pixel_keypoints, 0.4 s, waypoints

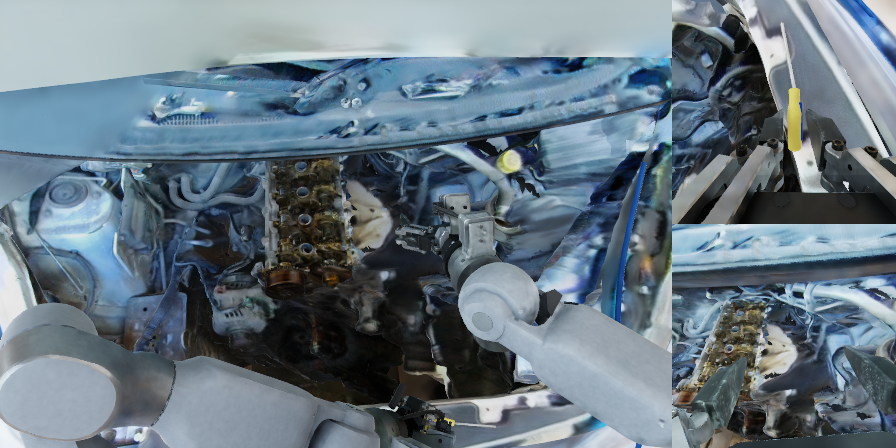R 156 -22 982, -17 -40 90, 98 -18 10, 88. L 173 328 953, 57 17 80, -24 97 -3, 21. Camera 1960, -1 -50 -87

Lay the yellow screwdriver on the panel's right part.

L569808514601805513603786512
